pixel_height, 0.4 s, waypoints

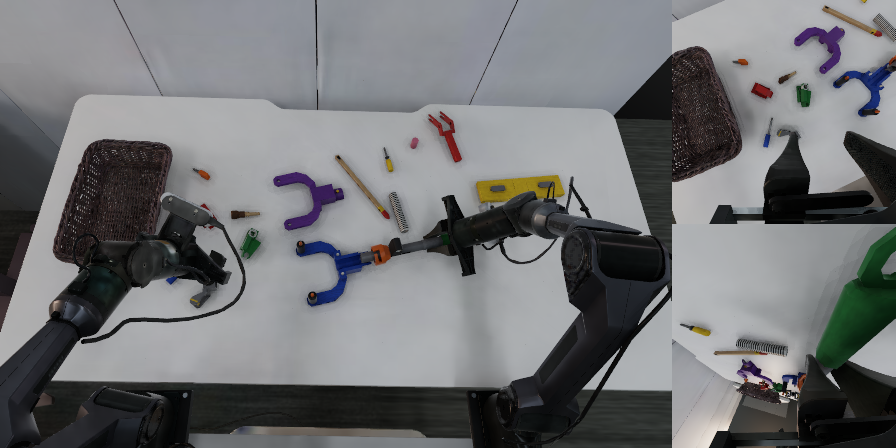R 231 863 346, -55 83 9, 22 24 -94, 22. L -217 730 266, 18 90 39, 91 0 -42, 63. Camera 903, 2 91 41, 100 -3 0

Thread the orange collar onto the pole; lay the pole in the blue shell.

R432241042501499500478 L203255173500500500500
